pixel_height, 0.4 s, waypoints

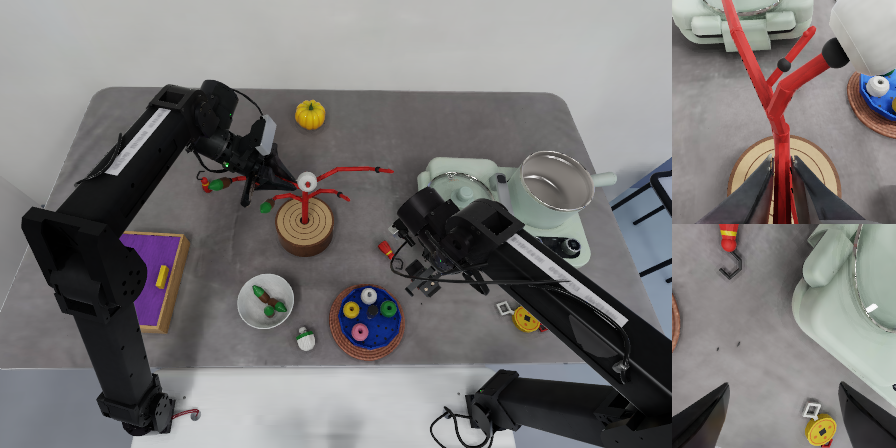R 221 605 243, 24 93 27, 74 -35 58, 64. L -64 573 386, 77 64 -8, -10 0 -100, 8. Camera 770, 4 89 46, 100 -4 0

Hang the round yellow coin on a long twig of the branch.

R470276141481484501499 L289186189500500505492
